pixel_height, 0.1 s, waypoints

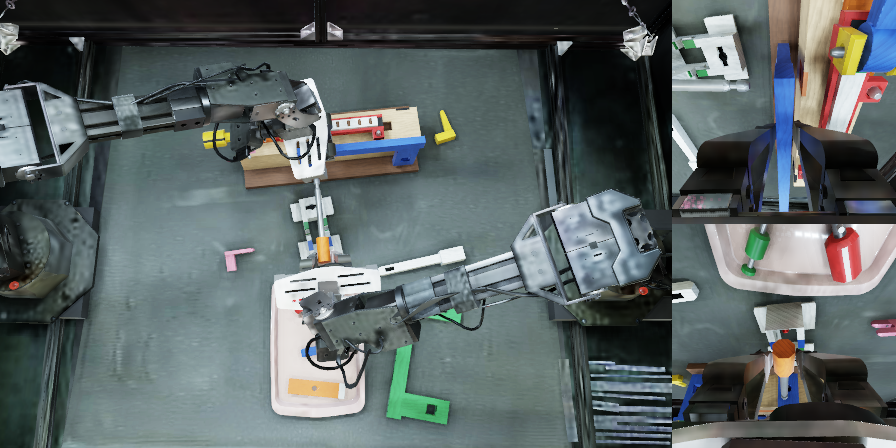R -7 916 180, -6 84 54, -100 -1 -10, 19. L -1 887 349, 25 97 3, -11 0 99, 12. Camera 993, 1 97 25, 100 -1 0

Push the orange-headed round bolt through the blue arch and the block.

R324258077500501500481 L330144111500500499488
